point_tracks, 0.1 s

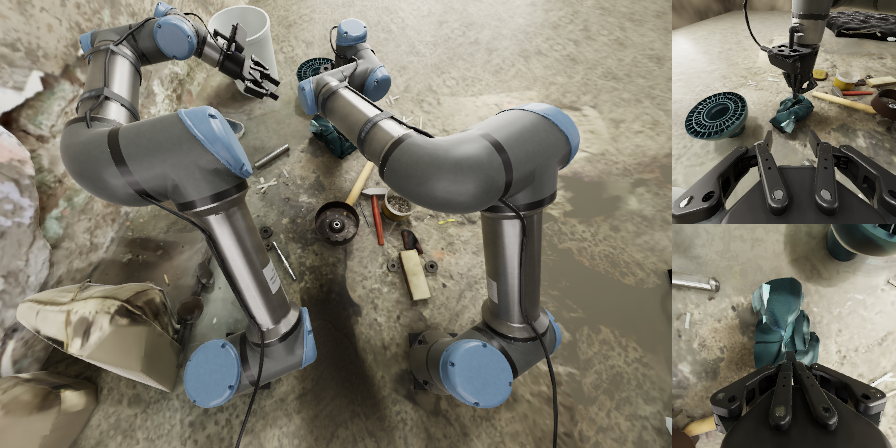R 22 -359 883, -6 34 94, 67 -68 29, 1. L -191 -431 787, 77 23 60, 3 92 -39, 57. Camera 769, 0 -40 -92
0: (345.1, 96.9, 0.771)
1: (340.1, 126.2, 0.880)
2: (343.9, 123.0, 0.886)
10: (239.0, 67.2, 0.716)
11: (275.7, 98.7, 0.772)
12: (277.3, 81.7, 0.802)

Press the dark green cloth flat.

0: (343.9, 99.8, 0.785)
1: (339.4, 128.4, 0.894)
2: (343.1, 125.3, 0.900)
10: (239.0, 67.0, 0.715)
11: (275.7, 98.6, 0.772)
12: (277.3, 81.7, 0.802)
